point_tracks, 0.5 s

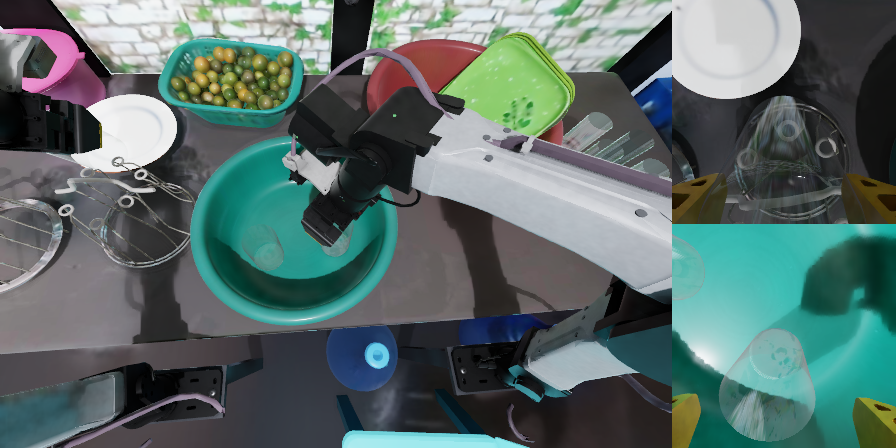R -1 -22 478, -23 25 94, 59 -73 34, 78. L -378 -125 383, -9 -9 99, 100 4 9, 57. Camera 570, 4 -40 -92
0: (356.0, 185.3, 0.365)
1: (317.9, 232.2, 0.461)
2: (351.4, 191.9, 0.495)
10: (-45.0, 104.9, 0.264)
11: (95.6, 136.4, 0.387)
12: (35.5, 132.8, 0.380)

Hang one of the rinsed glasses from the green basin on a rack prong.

0: (356.9, 194.5, 0.376)
1: (320.2, 238.8, 0.472)
2: (352.5, 198.5, 0.506)
10: (-31.2, 105.2, 0.275)
11: (97.6, 137.4, 0.397)
12: (47.7, 134.5, 0.391)
